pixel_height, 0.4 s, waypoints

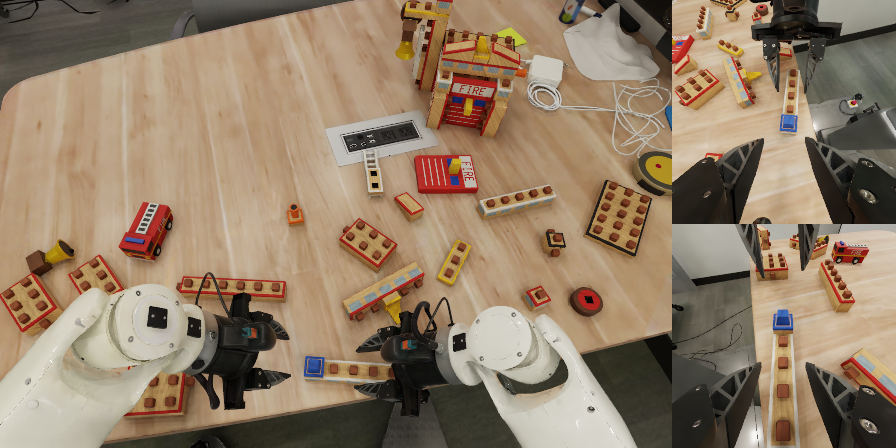R 49 693 143, -71 71 3, 6 1 100, 50. L -83 637 151, 55 83 7, 3 6 -100, 50. Camera 744, 0 86 51, 100 0 0

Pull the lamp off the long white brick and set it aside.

R366370050500500500499 L295360091493510507499
